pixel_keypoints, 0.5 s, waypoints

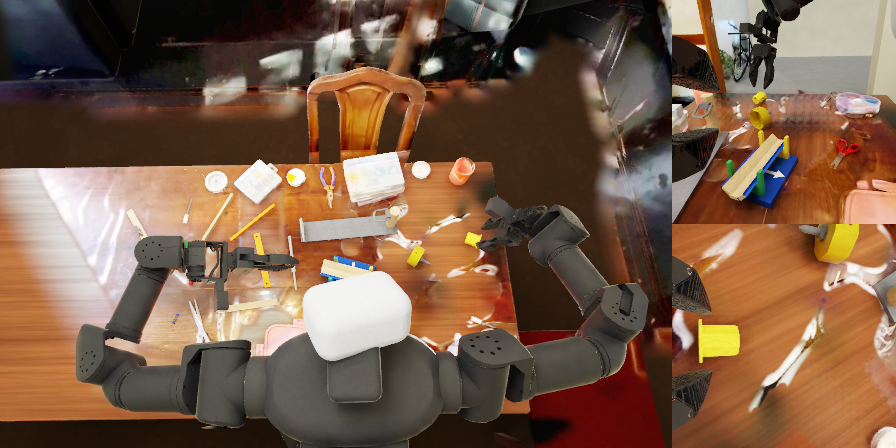R 467 40 1316, -31 16 94, 43 -85 29, 52. L -118 109 1116, 90 9 42, -43 31 85, 33. Camera 1325, 0 -33 -94

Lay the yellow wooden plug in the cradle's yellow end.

R660513531632538527640506529 L414556500453562503461555497
